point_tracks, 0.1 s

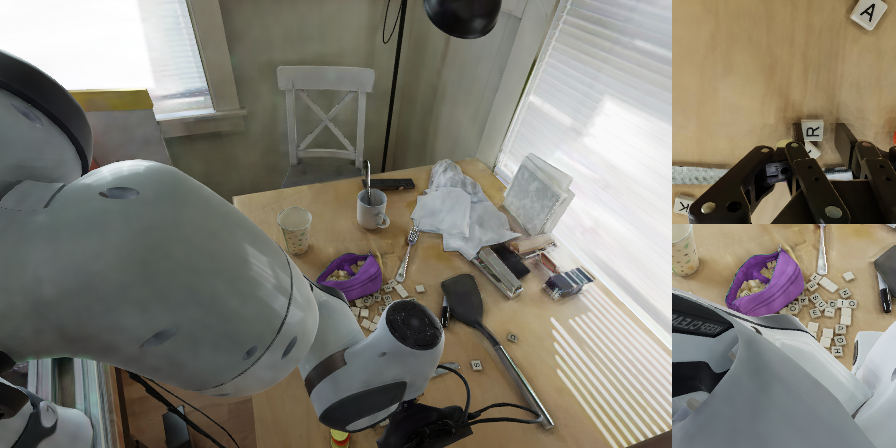R 84 361 646, -3 71 71, -93 24 -28, 33. Camera 723, 1 -72 -70
0: (389.5, 393.7, 0.561)
1: (393.4, 411.3, 0.653)
2: (368.1, 422.5, 0.638)

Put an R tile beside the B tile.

0: (391.9, 395.8, 0.559)
1: (396.3, 413.8, 0.650)
2: (371.2, 425.2, 0.636)
